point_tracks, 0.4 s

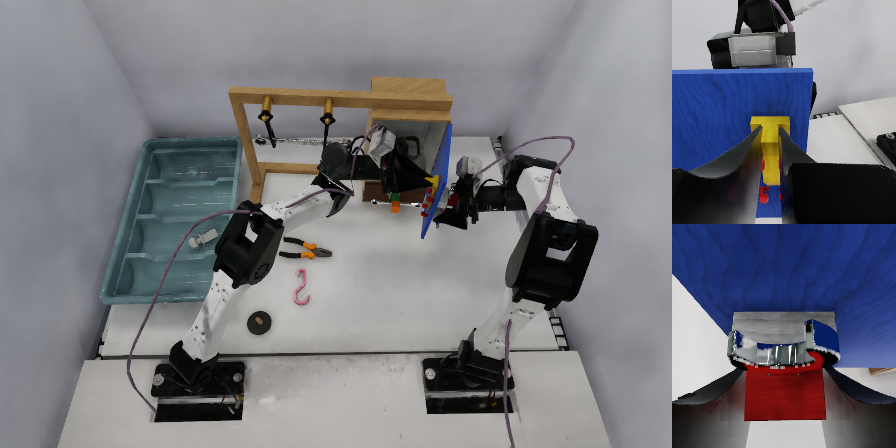R 248 -33 918, -91 2 41, 21 -83 52, 46. L 196 -97 833, 95 5 -32, -21 84 -51, 14. Camera 942, 1 -53 -85
0: (493.2, 208.3, 0.870)
1: (438.2, 221.4, 0.901)
2: (440.2, 199.2, 0.935)
10: (372.2, 178.5, 0.871)
11: (425.4, 185.4, 0.825)
12: (426.8, 173.3, 0.842)

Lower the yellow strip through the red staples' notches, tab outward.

0: (493.2, 208.2, 0.869)
1: (438.8, 213.6, 0.913)
2: (439.5, 206.6, 0.924)
10: (371.8, 184.2, 0.893)
11: (423.8, 189.1, 0.851)
12: (424.7, 182.2, 0.862)
